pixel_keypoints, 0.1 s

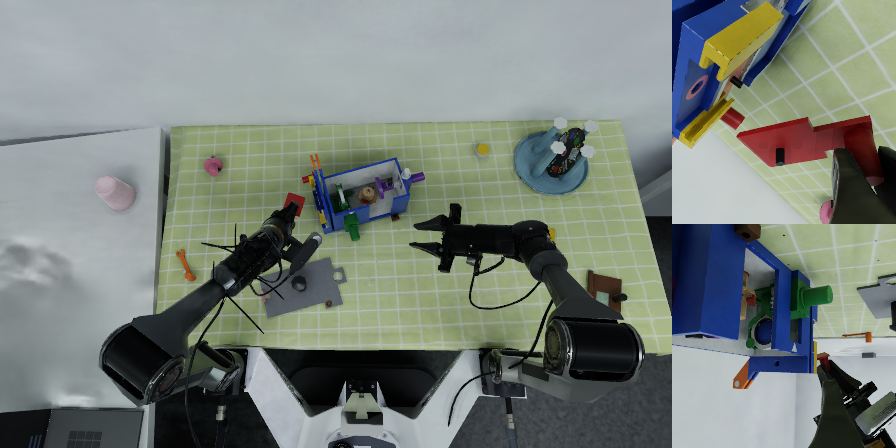R 176 27 883, -80 -3 60, -24 93 -28, 33. L -121 -2 942, 4 -23 97, -60 77 21, 16. Camera 999, -6 -33 -94

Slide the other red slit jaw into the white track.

R638523500584500501580539499 L437524476453502474458491473
